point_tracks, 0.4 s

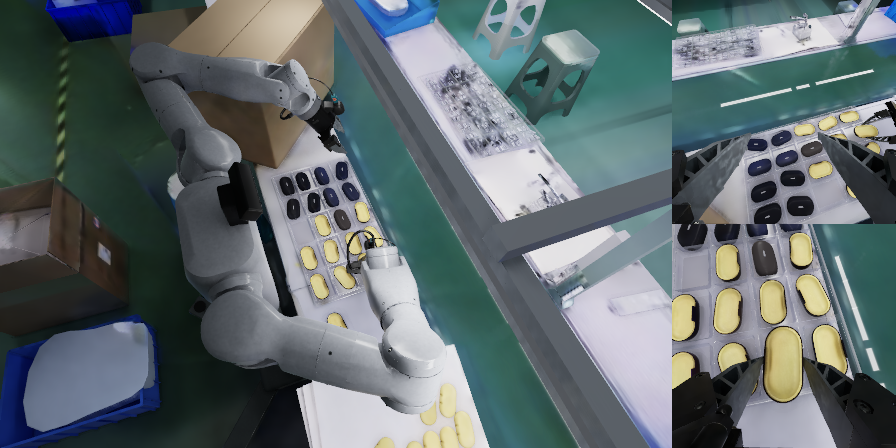R 93 126 1123, -7 9 99, 99 -12 8, 45. L 16 -241 1077, 57 38 73, 8 86 -51, 83. Camera 1087, 0 -50 -86
0: (373.0, 266.2, 1.003)
1: (355.8, 266.8, 1.120)
2: (376.8, 263.9, 1.125)
10: (316.8, 117.6, 0.990)
11: (343.1, 155.2, 1.051)
12: (340.1, 129.2, 1.103)

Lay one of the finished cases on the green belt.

0: (382.2, 266.7, 1.003)
1: (368.2, 265.2, 1.122)
2: (385.9, 265.2, 1.123)
